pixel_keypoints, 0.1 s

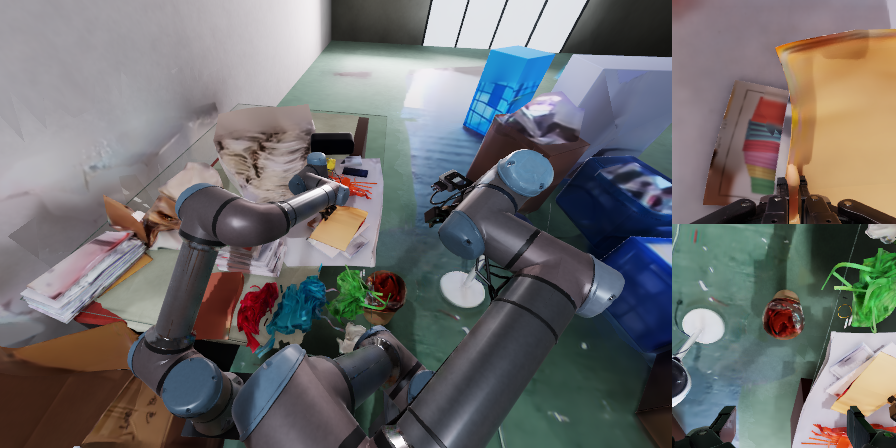R 303 0 702, 1 26 97, -100 -4 2, 88. L -52 -29 1204, 7 73 68, 85 31 -43, 10. Camera 923, 1 -69 -72

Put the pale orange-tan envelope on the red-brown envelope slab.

L486454485491486489487484484
